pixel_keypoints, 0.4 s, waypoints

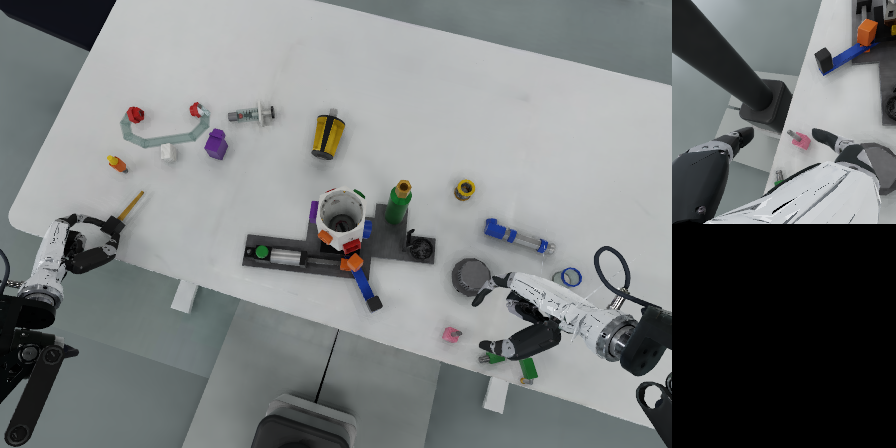R 194 130 615, -67 44 60, -1 -81 58, 51, tips 0 93 197, -1 172 206, -11 117 143, -31 122 144, -48 129 144. L -376 10 766, 57 -40 72, -73 -64 22, 23, tips 26 104 197, 28 159 206, 31 119 145, 50 121 142, 66 128 140. Camera 760, -2 -27 -96

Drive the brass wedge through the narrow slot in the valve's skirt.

R731599500650686498640608502t500501500i500499500 L192554470265498470273509476r500500500
